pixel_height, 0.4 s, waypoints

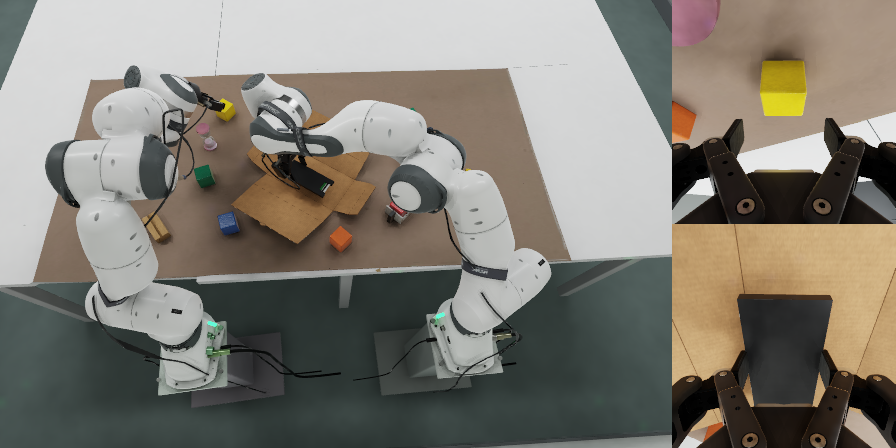R -115 1058 689, 24 96 -15, 53 1 85, 67. L -402 1018 941, 33 79 52, -84 0 55, 74. Camera 1111, 1 90 43, 100 -1 0

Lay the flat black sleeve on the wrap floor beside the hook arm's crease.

R297172053500500500459 L215101095500501499499
